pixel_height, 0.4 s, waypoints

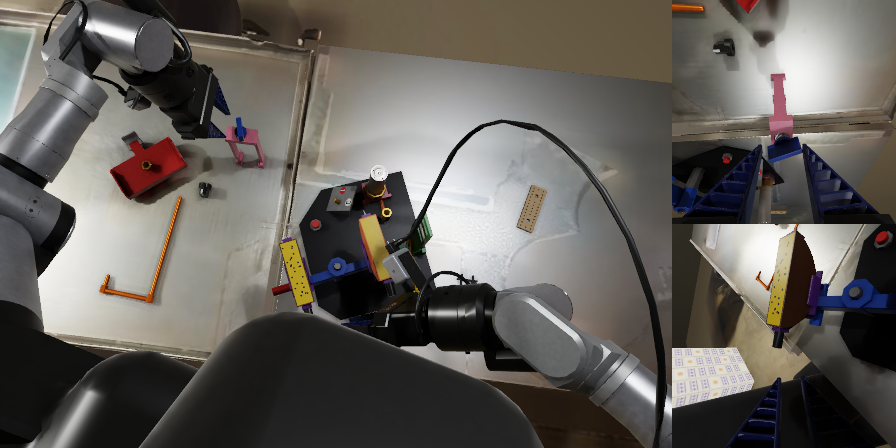R 23 805 44, -80 60 6, 57 72 40, 22. L -203 831 396, 22 98 2, 13 -5 99, 43. Camera 973, 0 97 25, 100 0 0

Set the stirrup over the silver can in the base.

R350323168500500500499 L222124138495500499501
